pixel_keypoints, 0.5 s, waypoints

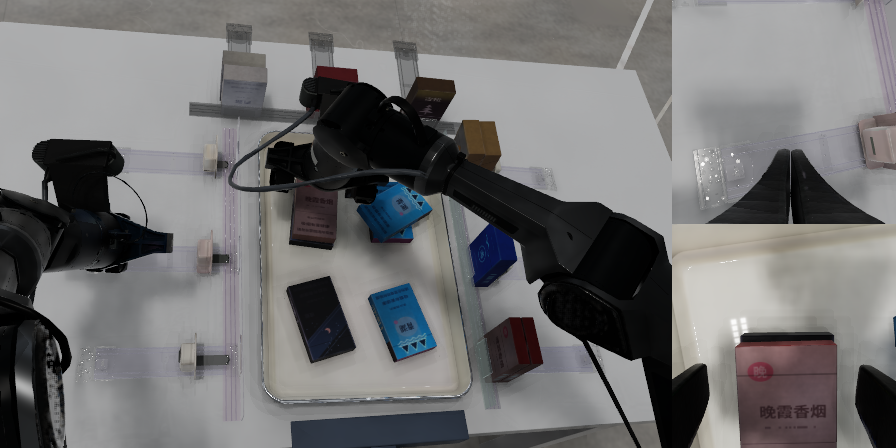R -23 -53 797, -20 20 96, 98 14 17, 77. L -232 17 697, 7 3 100, 100 5 -8, 0. Camera 719, 21 -45 -87

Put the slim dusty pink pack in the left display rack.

R499402522447438519516452518 L242521500303523500285521500
